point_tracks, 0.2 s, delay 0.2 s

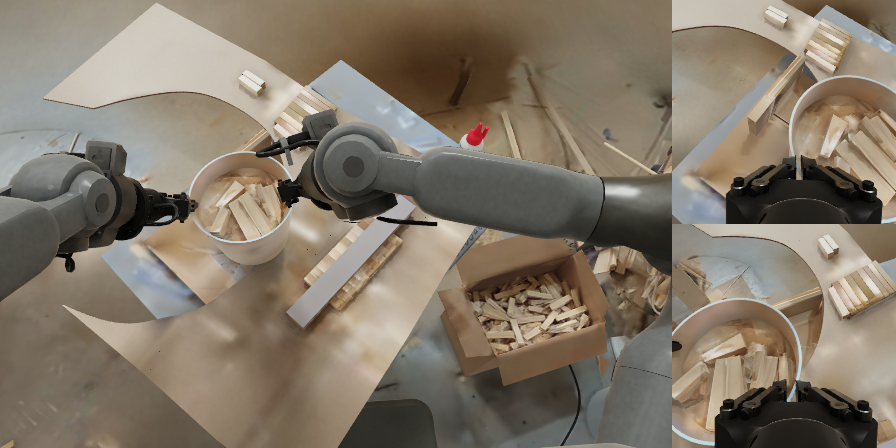R -77 -54 823, -35 4 94, 87 -36 34, 12. L -237 -32 808, 20 -5 98, 98 9 -20, 8. Camera 961, 0 -45 -89
0: (311.6, 183.6, 0.711)
1: (281.8, 195.3, 0.818)
2: (298.6, 189.0, 0.828)
10: (151.9, 205.6, 0.691)
11: (200.9, 205.6, 0.805)
12: (185.7, 204.3, 0.811)

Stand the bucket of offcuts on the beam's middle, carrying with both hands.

0: (330.5, 184.3, 0.704)
1: (301.0, 193.8, 0.813)
2: (311.5, 189.7, 0.820)
10: (169.2, 207.7, 0.686)
11: (213.7, 206.4, 0.801)
12: (202.5, 205.4, 0.805)
